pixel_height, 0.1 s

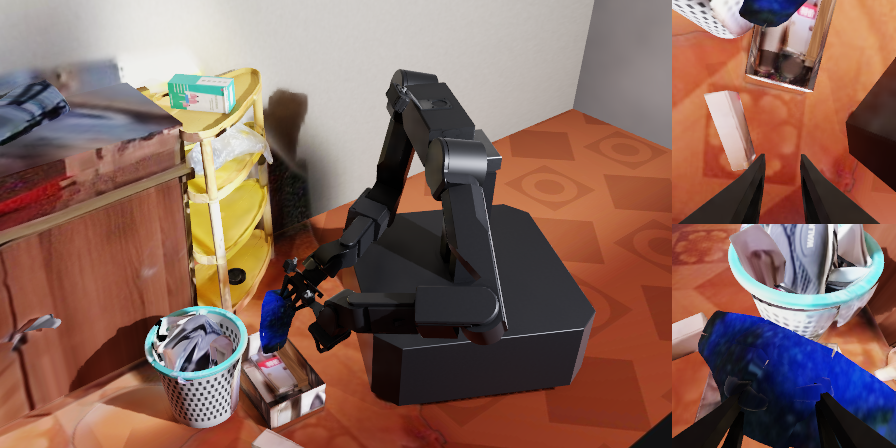R -134 1274 1479, -68 59 -43, -54 0 84, 48. L -27 1218 1266, -23 94 24, 72 0 70, 27. Base. Camera 1538, 0 56 83, 100 0 0

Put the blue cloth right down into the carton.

R287307267497494501490 L325346320500500500501 B500500500
